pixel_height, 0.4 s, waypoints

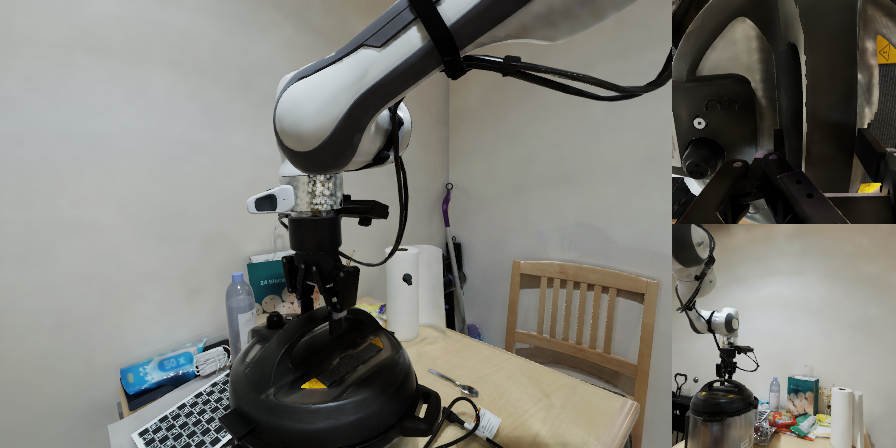R -33 221 459, 0 100 0, 71 -1 -70, 57. Camera 535, -1 16 99, 100 5 0

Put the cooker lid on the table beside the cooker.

R322322315500500500443
